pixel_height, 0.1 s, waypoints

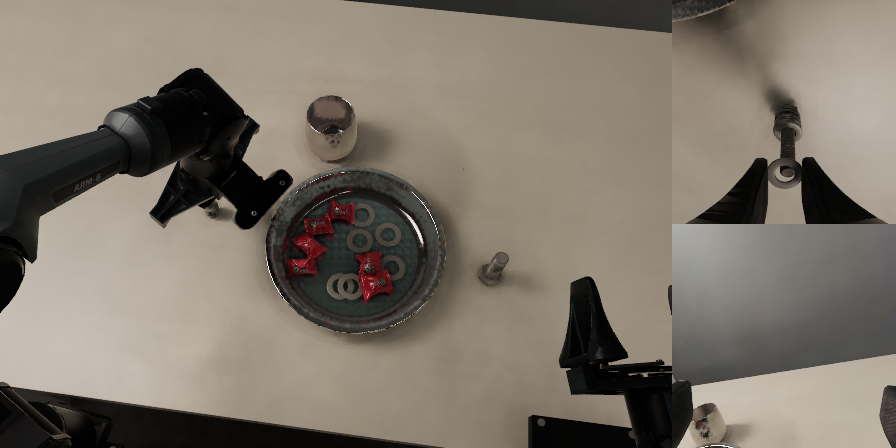R 261 492 160, -7 -4 100, 95 31 8, 100. L -162 663 356, -19 97 17, -62 1 -79, 18. Camera 741, 0 91 42, 100 0 0

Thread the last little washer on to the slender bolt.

R637296249500500500500 L205189073499501500494
